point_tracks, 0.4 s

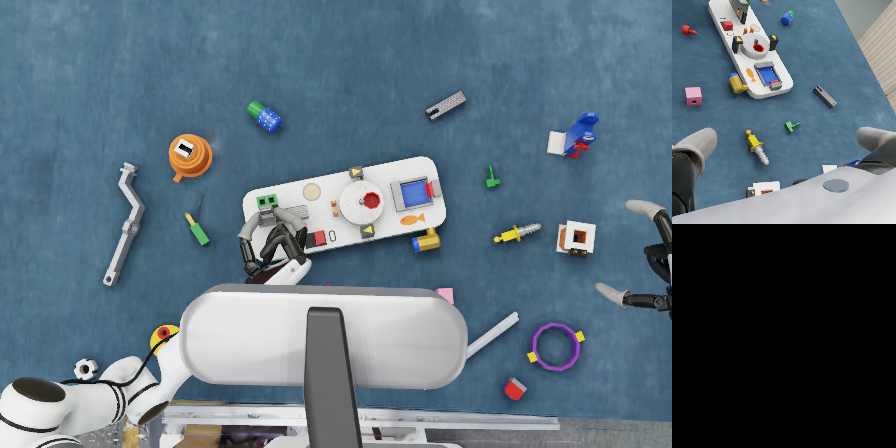R 357 32 884, -72 -34 60, 27 -94 -21, 98, tips -5 66 147, -11 154 151, -14 79 81, -30 80 71, -46 83 61. L -99 -15 1027, -20 -89 41, 98 -19 6, 17, tips -1 93 120, 21 112 145, 18 80 82, 34 81 71, 54 79 71. Camera 1120, 0 -15 -99
0: (719.2, 287.2, 0.812)
1: (602.9, 292.5, 0.897)
2: (636.1, 205.2, 0.872)
3: (-0.005, 0.066, 0.147)
4: (-0.011, 0.154, 0.151)
5: (-0.014, 0.079, 0.081)
6: (-0.030, 0.080, 0.071)
7: (-0.046, 0.083, 0.061)
10: (281.6, 289.7, 0.978)
11: (280.6, 211.1, 1.029)
12: (255.6, 215.9, 1.026)
13: (-0.001, 0.093, 0.120)
14: (0.021, 0.112, 0.145)
15: (0.018, 0.080, 0.082)
16: (0.034, 0.081, 0.071)
17: (0.054, 0.079, 0.071)

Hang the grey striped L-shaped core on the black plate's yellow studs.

10: (281.8, 289.3, 0.990)
11: (274.9, 212.7, 1.039)
12: (261.6, 215.3, 1.038)
14: (0.021, 0.111, 0.145)
